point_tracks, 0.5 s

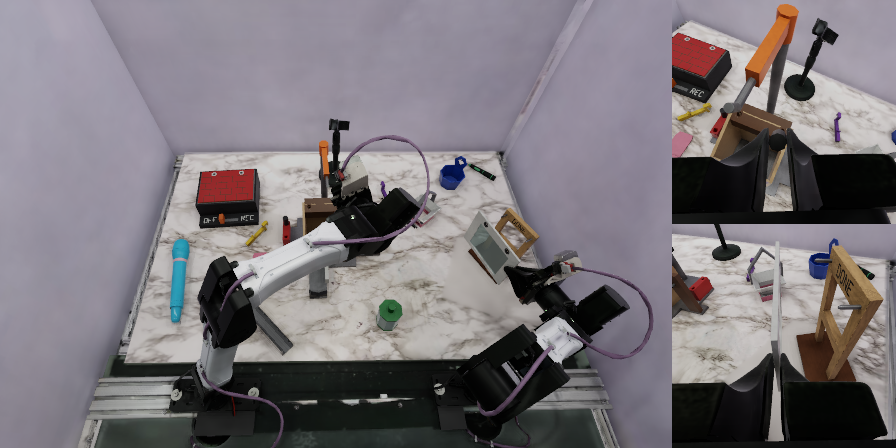R 423 107 891, -39 -72 57, 92 -29 26, 5. L 17 -67 847, -37 -65 66, 90 -42 9, 16. Camera 954, 2 -56 -83
0: (548.1, 311.4, 0.822)
1: (508.2, 270.3, 0.887)
2: (516.5, 267.0, 0.894)
10: (365.8, 229.2, 0.767)
11: (350.3, 191.3, 0.849)
12: (336.3, 197.8, 0.845)

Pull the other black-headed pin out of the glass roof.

0: (555.5, 308.2, 0.825)
1: (515.9, 266.7, 0.889)
2: (522.3, 264.2, 0.894)
10: (365.9, 229.1, 0.767)
11: (347.3, 192.6, 0.848)
12: (339.5, 196.3, 0.846)
